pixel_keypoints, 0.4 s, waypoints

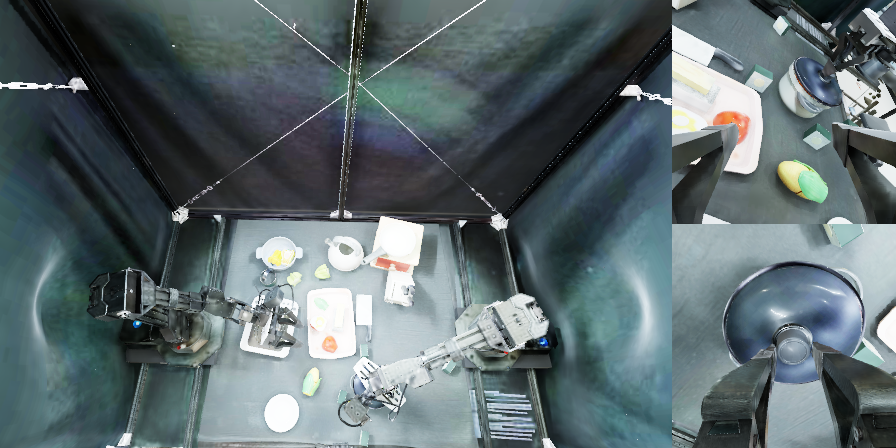R 113 456 1072, -5 47 88, -70 -65 31, 25. L -104 319 1093, 90 37 22, 3 45 -89, 64. Camera 1259, 3 -45 -89

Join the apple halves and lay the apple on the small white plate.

R547733506550752503533727508 L425645500464682496465648503
